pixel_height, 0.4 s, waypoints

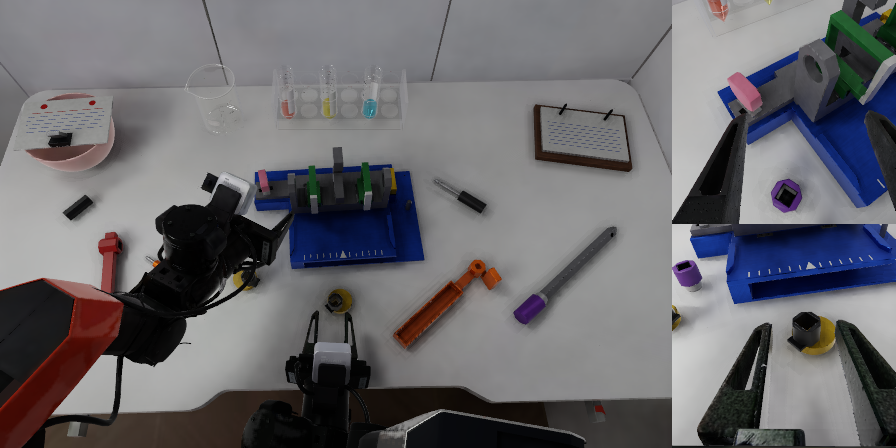R -6 643 179, 6 18 98, 100 2 -6, 36. L -99 590 329, 44 36 82, 88 0 -47, 67. Camera 696, 0 89 46, 100 0 0

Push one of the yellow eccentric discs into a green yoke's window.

R334308024501504499501 L267208106500500500499
